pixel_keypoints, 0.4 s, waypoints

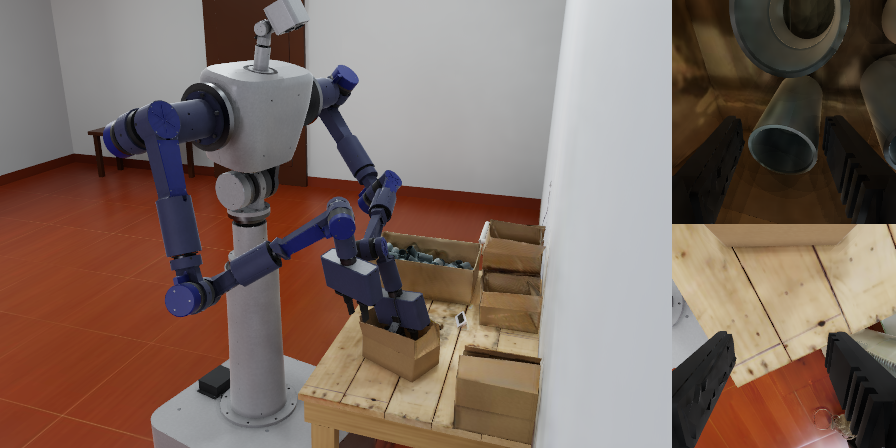R 53 210 1418, 17 86 49, 69 25 -68, 39. L 197 315 1585, 29 91 30, -68 -2 73, 35. Base. Head 17 63. Camera 893, 0 -94 -34

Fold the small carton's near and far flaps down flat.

R520572504517627505537642502 L564568485565629482579634485 B500500499 E499500
